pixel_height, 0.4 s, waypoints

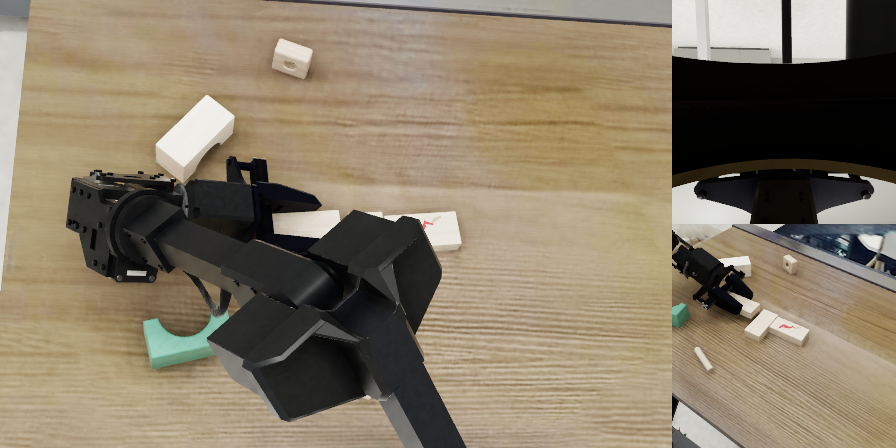R 83 713 313, 93 34 12, -12 -2 99, 27. Camera 738, 14 90 40, 99 -15 0

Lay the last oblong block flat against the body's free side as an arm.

R309231018499502500489
